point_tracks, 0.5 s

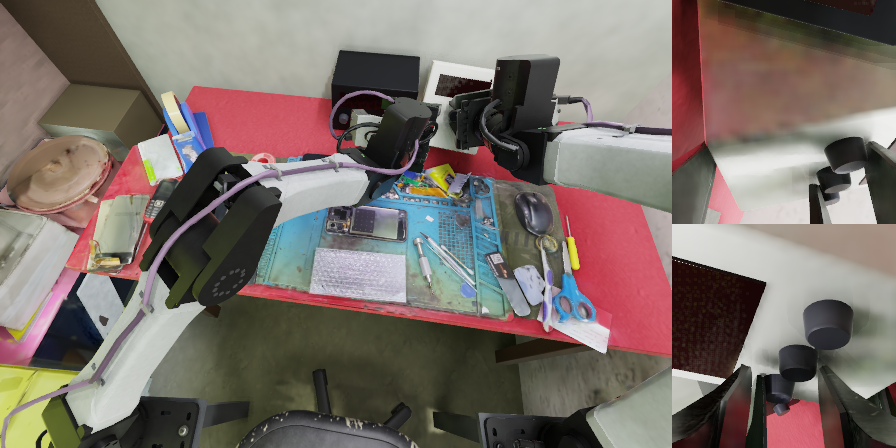R 228 -209 589, 13 -52 84, 19 85 50, 36. L 185 -193 629, 39 -60 70, 6 -74 -67, 81. Camera 554, -1 -48 -88
0: (472.5, 130.3, 0.488)
1: (457.5, 97.4, 0.575)
2: (457.4, 128.0, 0.603)
10: (415.9, 154.0, 0.544)
11: (435.1, 102.4, 0.595)
12: (422.4, 150.3, 0.662)

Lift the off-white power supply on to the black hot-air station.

0: (482.7, 150.7, 0.473)
1: (469.9, 104.4, 0.550)
2: (464.2, 147.5, 0.593)
10: (415.9, 153.7, 0.543)
11: (432.0, 113.2, 0.608)
12: (424.4, 141.3, 0.647)
